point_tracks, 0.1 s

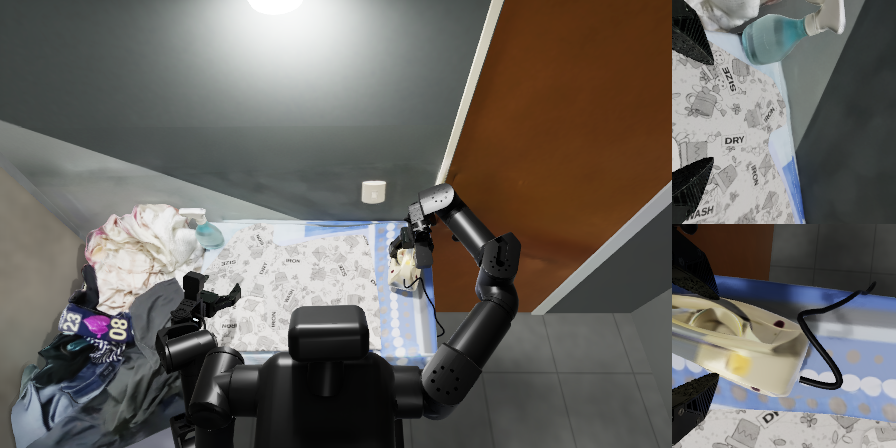R 246 113 1399, 2 52 86, -100 9 -2, 80. L -349 170 1306, 23 -40 89, 96 22 -14, 95. Camera 1332, -2 -51 -86
0: (413.4, 240.2, 1.296)
1: (423.2, 255.9, 1.400)
2: (393.9, 258.6, 1.398)
10: (206.7, 299.1, 1.199)
11: (242.7, 282.2, 1.297)
12: (209.2, 273.4, 1.314)

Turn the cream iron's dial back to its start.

0: (413.0, 240.1, 1.297)
1: (419.0, 256.2, 1.401)
2: (397.2, 258.2, 1.399)
